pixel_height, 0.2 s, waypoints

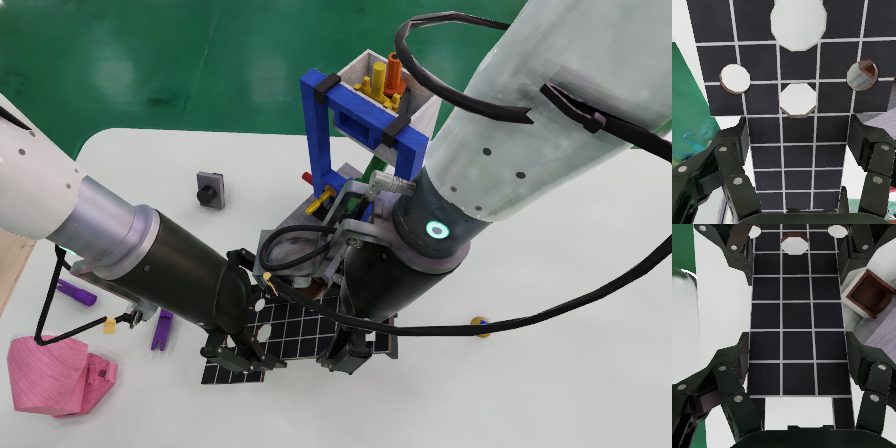R -23 486 130, -34 94 -5, 8 8 99, 72. L -82 519 132, 45 89 -11, 9 8 99, 72. Camera 651, -3 87 49, 100 3 0

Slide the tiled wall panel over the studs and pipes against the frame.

R328327166500500500491 L283333132500500500487
